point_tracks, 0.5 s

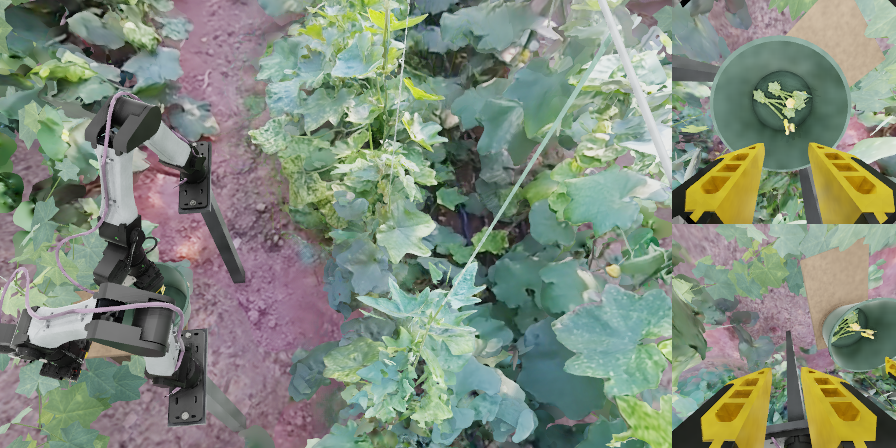R -554 299 1260, -6 45 89, 18 -87 45, 29. L -475 148 1450, -8 55 83, -81 -52 28, 45. Camera 2046, -2 -45 -89
0: (58.3, 348.6, 1.153)
1: (74.2, 374.2, 1.249)
2: (82.9, 351.8, 1.271)
10: (133.8, 259.2, 1.351)
11: (134.6, 276.5, 1.459)
12: (153.4, 291.0, 1.441)

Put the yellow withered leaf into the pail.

done
